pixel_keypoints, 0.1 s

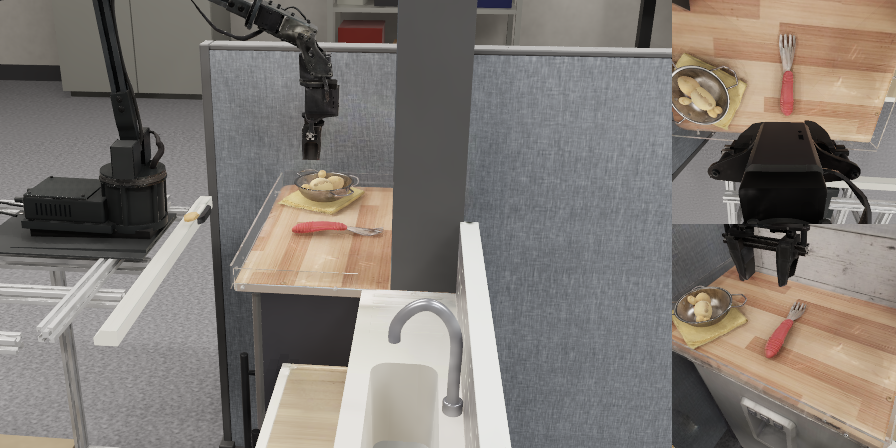R -35 -111 1172, -2 93 38, -2 38 -93, 40. Camera 463, 0 -93 -37

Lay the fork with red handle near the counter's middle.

R475251496477367498475385494
